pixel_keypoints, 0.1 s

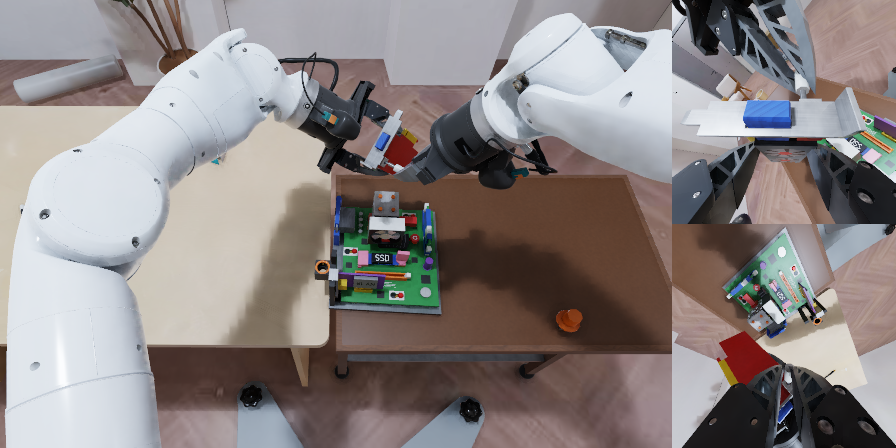R 103 -79 648, -47 27 84, -60 61 -53, 10. L 84 -114 721, 82 36 45, -48 86 17, 53. Camera 814, 0 -51 -86

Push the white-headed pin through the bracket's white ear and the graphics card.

R628364504573413499566425507 L491343500547407495557382505
